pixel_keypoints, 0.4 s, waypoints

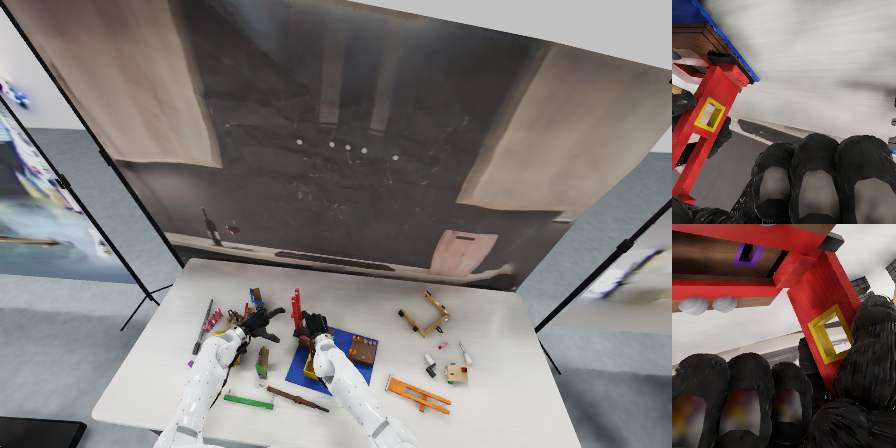R -141 405 1269, -83 20 51, -26 69 -68, 43, tips -13 -113 187, -13 -171 185, -4 -125 121, 9 -127 110, 20 -126 100. L -240 414 1255, 83 43 36, 5 -70 71, 94, tips -38 82 190, -36 203 190, 1 125 124, 13 124 111, 23 124 101. Camera 1274, 1 -71 -71

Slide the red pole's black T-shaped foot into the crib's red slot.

R487648501465646490463653513t500500500i500499500 L412641500442636500437676500
